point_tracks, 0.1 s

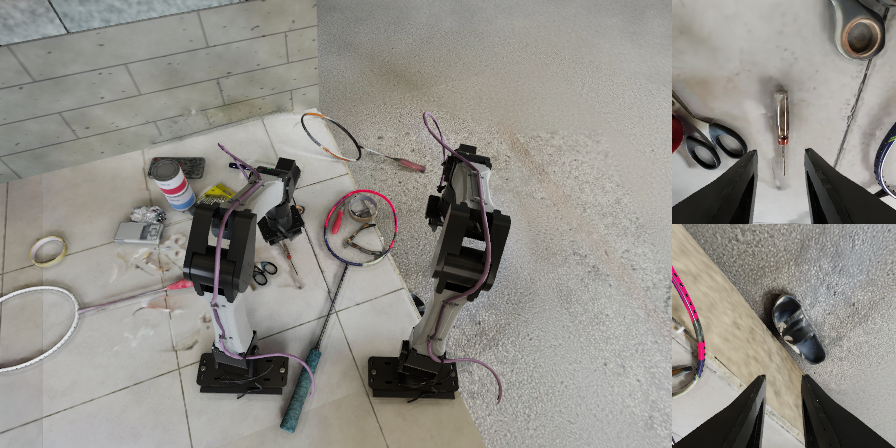R 264 13 1014, -2 52 85, 96 23 -12, 24. L -135 42 1028, -2 53 85, 90 -37 25, 31. Camera 970, 2 -51 -86
0: (452.7, 202.1, 0.912)
1: (431.5, 227.1, 1.016)
2: (448.6, 231.1, 1.011)
10: (278.7, 214.8, 0.926)
11: (292.8, 236.5, 1.034)
12: (274.3, 244.0, 1.022)

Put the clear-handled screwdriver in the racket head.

0: (452.7, 202.1, 0.912)
1: (431.6, 227.1, 1.016)
2: (448.5, 231.1, 1.011)
10: (278.4, 214.1, 0.925)
11: (293.0, 235.3, 1.034)
12: (274.2, 243.0, 1.021)
